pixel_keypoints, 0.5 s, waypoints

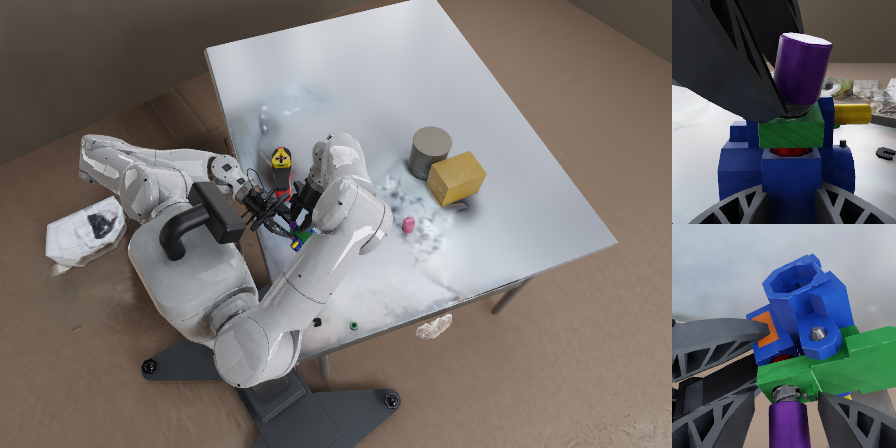R -108 1 1180, -42 64 64, 51 75 -42, 35. L -121 24 1238, 76 64 -9, -63 69 -36, 25. Camera 1199, 0 -51 -86

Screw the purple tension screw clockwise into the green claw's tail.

R480446486457479489469506485 L426472500455516504460510497
